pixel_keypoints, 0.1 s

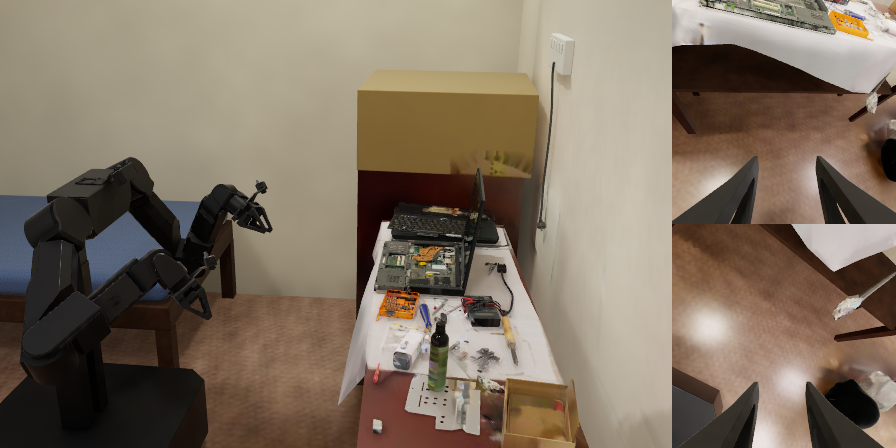R -315 217 1684, 60 76 24, 38 0 -93, 36. L -211 15 2089, 75 63 -20, -29 5 -96, 44. Base. Camera 807, 0 -94 -34

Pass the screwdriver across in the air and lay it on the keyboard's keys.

R332553496359610499367612497 L398451489419488482429490486 B500500501
